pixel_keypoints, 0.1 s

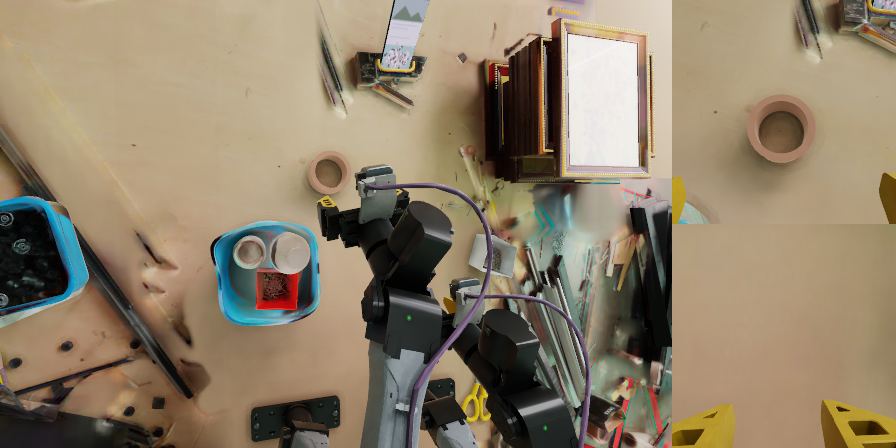R 204 161 632, -24 -40 88, 97 -10 22, 38. L 35 -47 546, -26 -67 70, 96 -19 19, 92. Camera 723, 23 0 -97

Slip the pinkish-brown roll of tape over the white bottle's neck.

R638686500588622501612616499 L537523621539455612483473605
